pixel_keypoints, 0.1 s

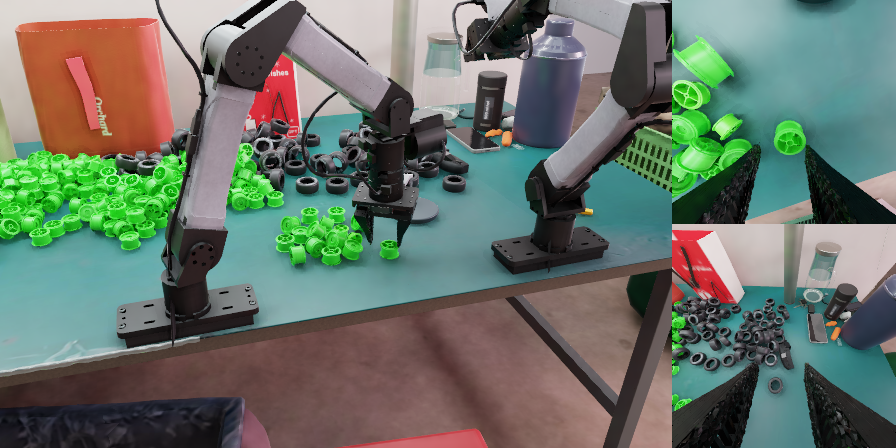R 282 -333 1150, -24 14 96, 96 -13 26, 49. L 85 24 1016, 3 83 55, 96 12 -24, 49. Camera 547, 0 -88 -48

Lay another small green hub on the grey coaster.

R674206500625250499658247501 L548401486565505476528486494
